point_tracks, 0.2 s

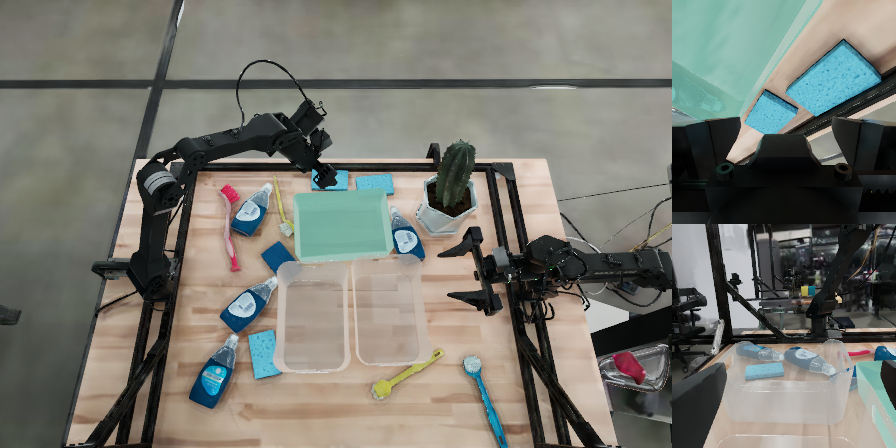R 231 106 869, -99 9 -8, -11 -88 46, 80. L -28 -130 1095, 52 33 79, -53 -60 60, 80. Camera 1043, 0 -42 -91
0: (502.9, 269.3, 0.878)
1: (453.1, 298.0, 0.846)
2: (441.8, 252.9, 0.892)
10: (298.5, 153.3, 1.000)
11: (315.8, 164.6, 1.124)
12: (335.6, 184.8, 1.065)

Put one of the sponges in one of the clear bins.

10: (301.6, 150.9, 1.038)
11: (316.2, 164.8, 1.163)
12: (336.3, 182.9, 1.102)
